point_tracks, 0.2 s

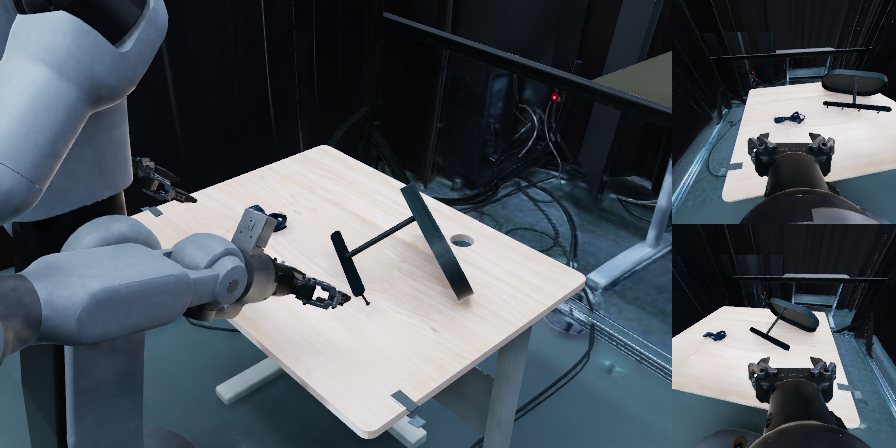R -15 100 1120, 52 15 84, 77 34 -53, 92. L -299 -68 1400, 69 25 68, 53 47 -71, 93. Camera 816, 0 -85 -53
0: (283.0, 280.4, 1.019)
1: (300.3, 273.1, 1.150)
2: (353.9, 300.0, 1.090)
10: (134.6, 171.9, 1.318)
11: (198.2, 202.6, 1.360)
12: (176.9, 178.2, 1.440)

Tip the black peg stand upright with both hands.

0: (283.4, 281.3, 1.023)
1: (311.9, 278.0, 1.142)
2: (346.5, 291.6, 1.103)
10: (139.7, 174.2, 1.322)
11: (199.5, 200.8, 1.371)
12: (189.3, 183.1, 1.423)
